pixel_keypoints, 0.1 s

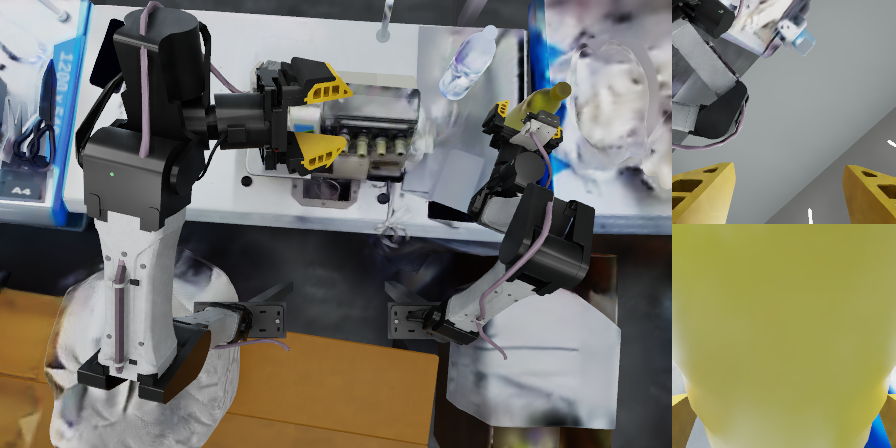R 410 -234 800, 39 -90 19, 92 39 -3, 94. L 2 -121 424, 95 -11 28, 11 -73 -67, 56. Camera 1166, -1 -7 -100

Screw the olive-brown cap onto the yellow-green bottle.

R671412510663326513711356513 L394348499506291495498388503
